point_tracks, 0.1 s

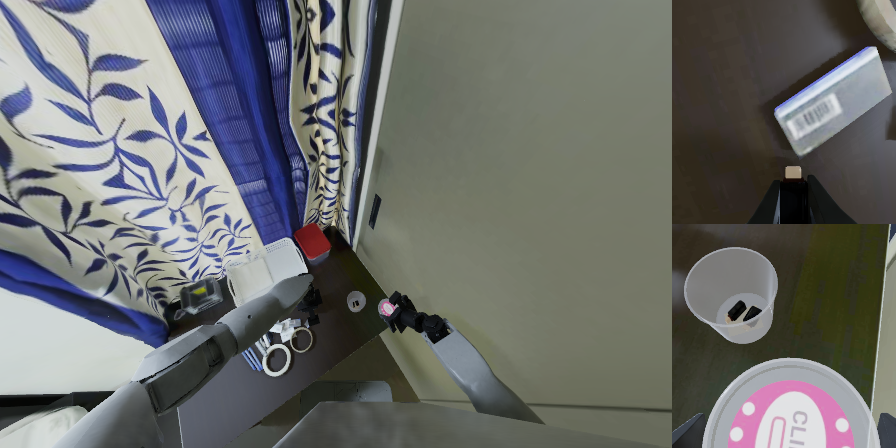R 208 334 852, -50 2 87, 71 -56 42, 83. L -109 373 949, 3 71 70, -95 23 -19, 14. Base. Camera 1005, 0 -60 -80
0: (413.1, 319.6, 0.748)
1: (380.4, 318.1, 0.830)
2: (396.3, 299.2, 0.873)
10: (307.8, 295.7, 0.865)
11: (307.5, 309.9, 0.946)
12: (315.0, 307.5, 0.952)
base: (0.000, 0.000, 0.000)

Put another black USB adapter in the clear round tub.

0: (413.1, 319.6, 0.748)
1: (380.9, 317.5, 0.831)
2: (395.8, 299.8, 0.872)
10: (309.4, 290.9, 0.848)
11: (311.2, 305.1, 0.931)
12: (315.5, 303.1, 0.936)
